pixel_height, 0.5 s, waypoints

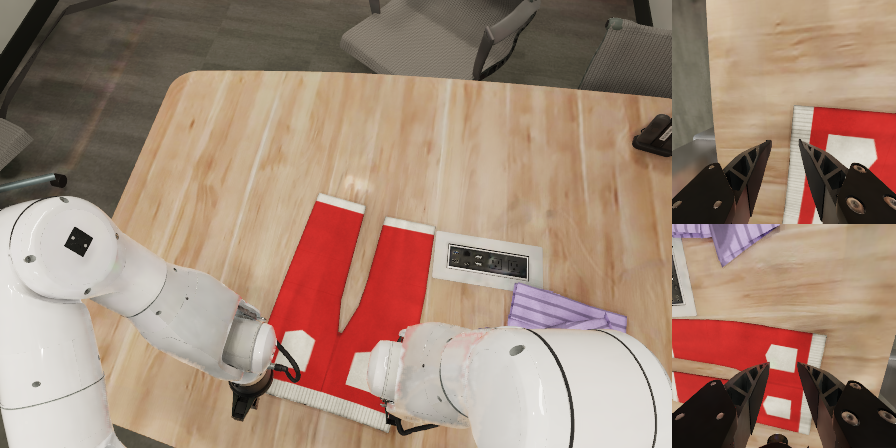R 101 914 173, 3 98 17, -21 17 -96, 35. L -147 988 163, -1 100 -9, 21 9 97, 32. Camera 1054, 0 89 46, 100 0 0

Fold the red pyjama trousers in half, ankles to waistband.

R393377141500500500499 L260374100500500500501
